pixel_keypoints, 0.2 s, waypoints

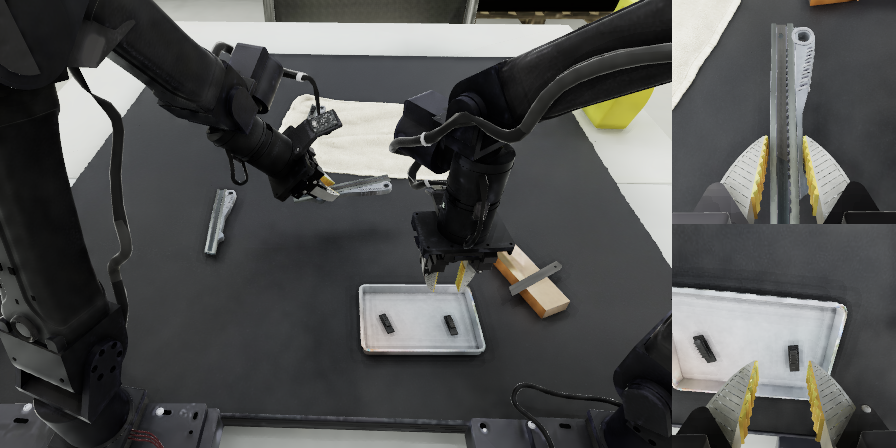R 139 72 571, -3 75 66, 100 -4 9, 29. L -12 -54 679, 65 38 66, 29 69 -67, 22. Camera 509, 0 -73 -69

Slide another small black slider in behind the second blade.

R636496498598606499637595506 L434397492493458513487447491
